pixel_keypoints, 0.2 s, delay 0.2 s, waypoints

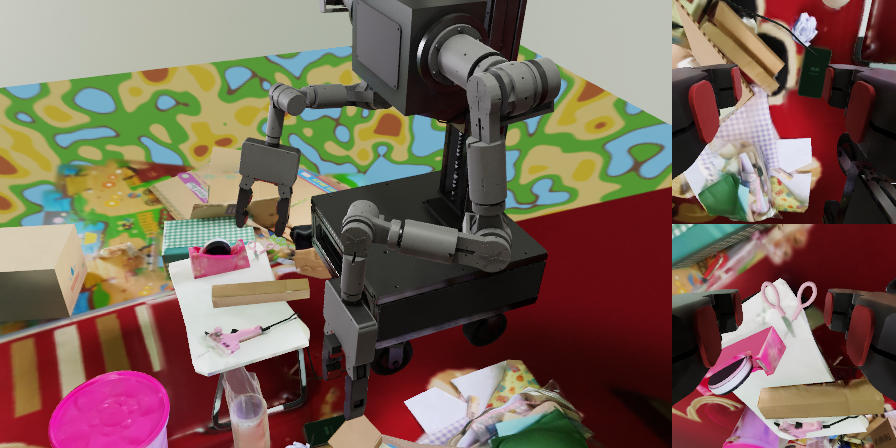R -245 7 2014, -17 87 47, 97 23 -6, 106. L 14 402 1476, -6 83 55, -35 -53 77, 106. Base. Camera 1435, 0 -83 -56

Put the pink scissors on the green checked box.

R430454500 L510697500497722500516781500 B510501501
